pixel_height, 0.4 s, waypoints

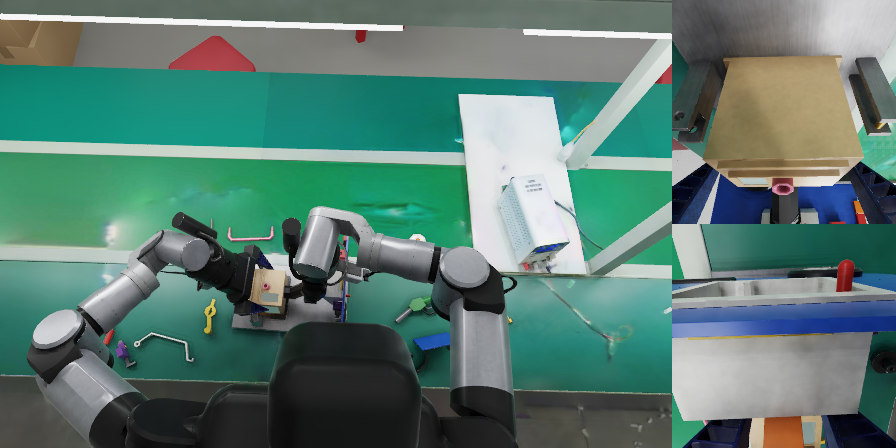R -41 1084 325, 0 100 0, -7 0 -100, 50. L -155 1133 335, 51 86 -4, 7 1 100, 102. Camera 1227, 1 91 41, 100 -1 0

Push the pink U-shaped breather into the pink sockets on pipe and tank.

R312280188501500501501 L254280135500500500501
